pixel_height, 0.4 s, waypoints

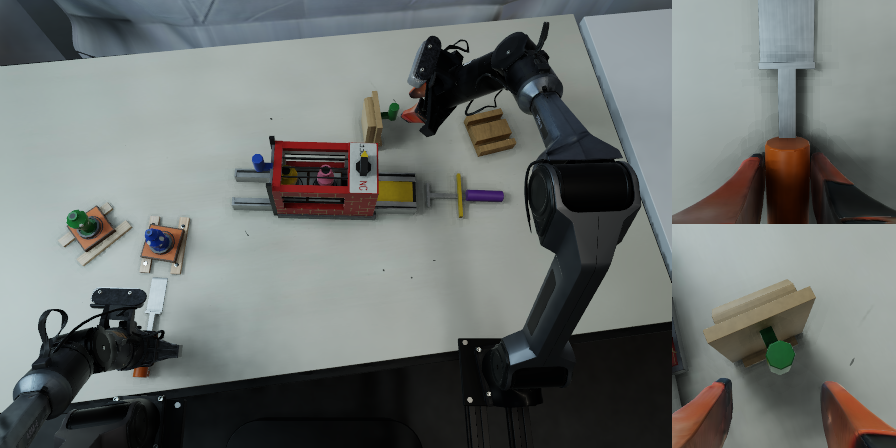R 156 744 492, -54 82 21, 36 0 93, 43. L -306 851 76, 1 99 13, 100 -1 -5, 22. Camera 869, 2 94 33, 100 -2 0

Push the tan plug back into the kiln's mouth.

R400108095500492499501 L144346020500500500513
